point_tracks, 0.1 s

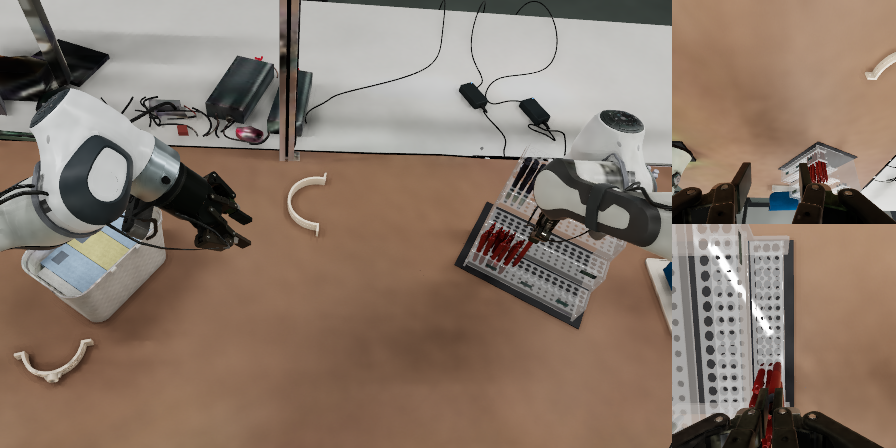R 435 28 1124, -8 57 82, -49 69 -53, 8. L -159 12 888, 57 44 70, -6 -82 57, 44. Camera 1097, 9 -57 -82
0: (559.8, 203.4, 1.026)
1: (537.6, 232.1, 1.132)
2: (533.9, 241.3, 1.116)
10: (190.0, 197.6, 0.804)
11: (244.2, 215.6, 0.906)
12: (242.6, 246.5, 0.869)

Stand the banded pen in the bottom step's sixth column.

0: (559.9, 203.6, 1.027)
1: (537.1, 233.4, 1.131)
2: (534.5, 239.9, 1.120)
10: (190.1, 197.6, 0.804)
11: (244.2, 215.6, 0.906)
12: (242.6, 246.6, 0.869)
